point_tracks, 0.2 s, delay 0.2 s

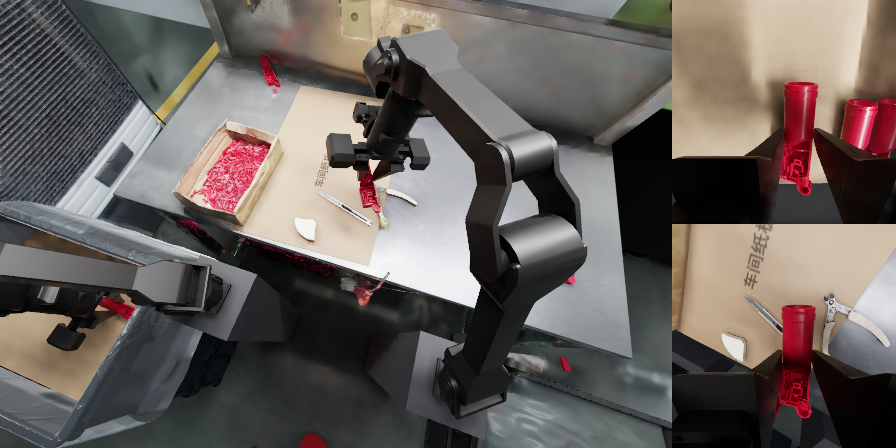R 62 -96 541, -21 45 87, 97 -3 25, 24. L -551 209 668, 2 40 91, 35 -86 37, 23. Camera 737, 0 -40 -91
0: (389.5, 132.4, 0.437)
1: (356.3, 176.3, 0.536)
2: (376.5, 176.7, 0.547)
10: (71.0, 301.1, 0.558)
11: (121.0, 299.5, 0.676)
12: (109.8, 316.3, 0.660)

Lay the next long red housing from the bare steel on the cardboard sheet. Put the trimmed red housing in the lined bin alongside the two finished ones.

0: (331.3, 140.1, 0.473)
1: (314.2, 176.1, 0.579)
2: (327.5, 178.8, 0.583)
10: (71.0, 301.1, 0.558)
11: (119.4, 301.9, 0.673)
12: (111.5, 313.8, 0.662)
